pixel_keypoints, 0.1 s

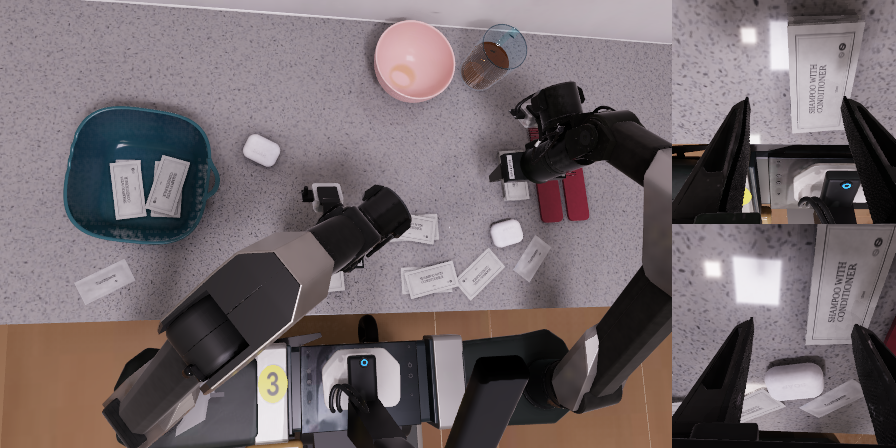R 315 -85 893, -18 14 98, 98 -7 19, 60. L -25 54 805, -18 14 97, 98 -3 18, 58. Camera 857, 18 -14 -97

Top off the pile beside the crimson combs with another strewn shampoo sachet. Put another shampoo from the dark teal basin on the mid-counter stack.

R695417488636445489679441490 L478522477494534481443536480
